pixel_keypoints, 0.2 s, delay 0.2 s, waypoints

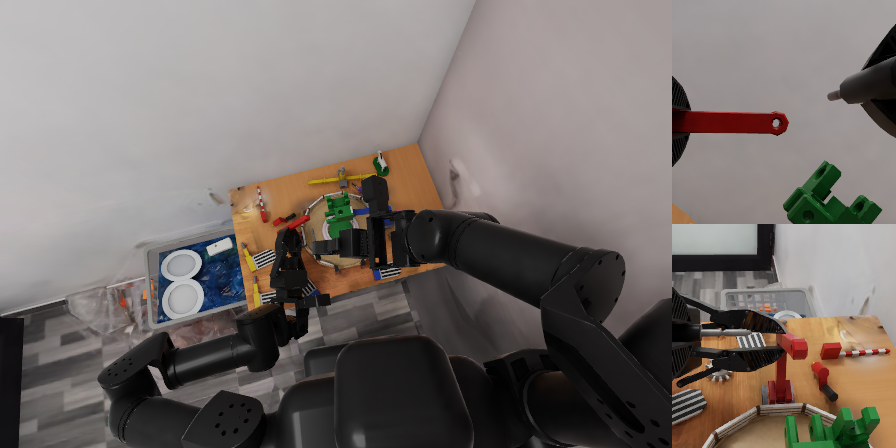R -37 56 708, -70 13 70, 72 9 69, 12. L -123 23 813, -4 -99 15, 66 9 75, 14. Camera 908, -1 -31 -95

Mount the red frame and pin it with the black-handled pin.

R524530500481537506487538494 L456583498458513494452513506
